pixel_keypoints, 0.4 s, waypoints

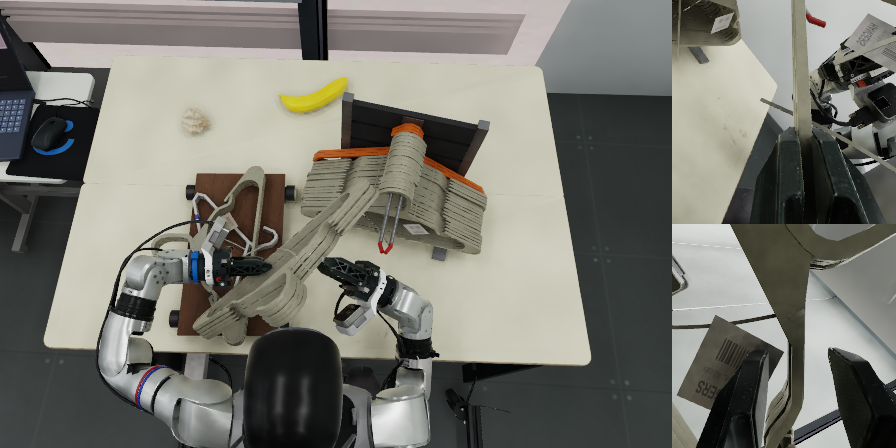R -20 59 793, -81 -43 -39, 45 -5 -89, 33. L -123 74 894, 99 -1 11, 11 25 -96, 6. Camera 1102, 0 -38 -93

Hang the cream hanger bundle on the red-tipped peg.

R541596495479554478484553515 L363564500431565503432560497
